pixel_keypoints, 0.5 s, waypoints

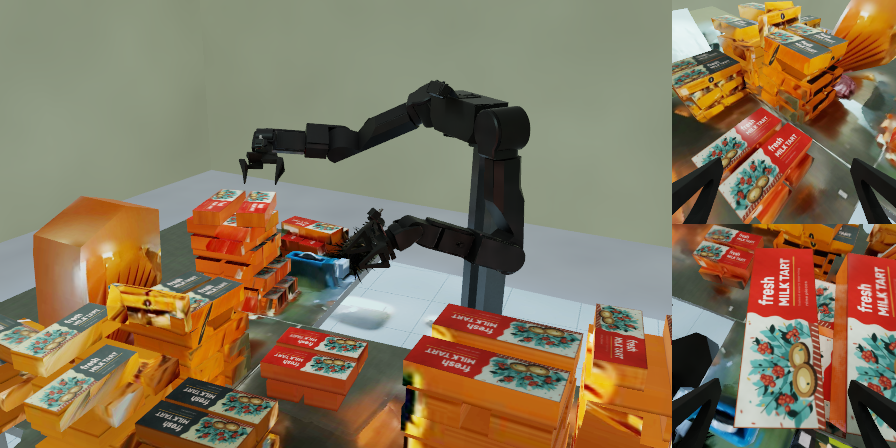R -250 -143 2113, -5 90 -43, -100 -3 5, 99. L 55 89 1718, -88 46 -15, -32 -33 89, 99. Camera 984, 0 -94 -34

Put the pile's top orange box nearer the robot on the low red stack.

R431402501444449501411448501
